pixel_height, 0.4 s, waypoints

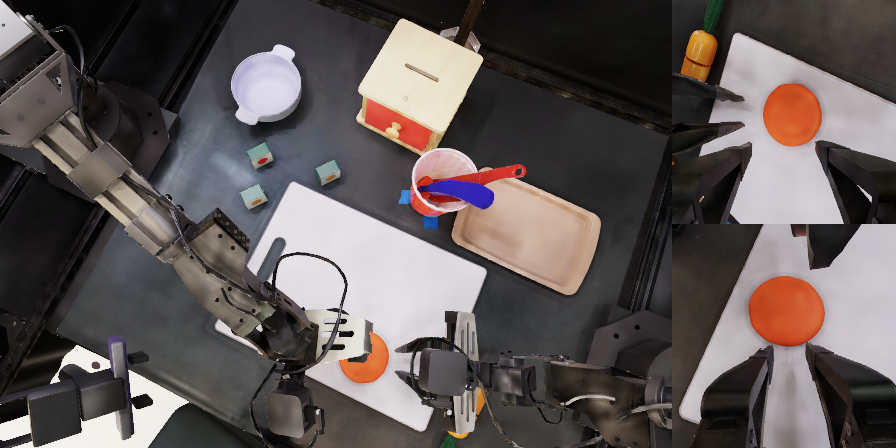R 98 671 -48, -73 68 5, 7 0 100, 25. L 16 642 -26, 46 86 -24, -88 47 -1, 51. Camera 717, 0 97 23, 100 0 0

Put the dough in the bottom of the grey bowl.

R403362047500500500501 L342356059507506499501
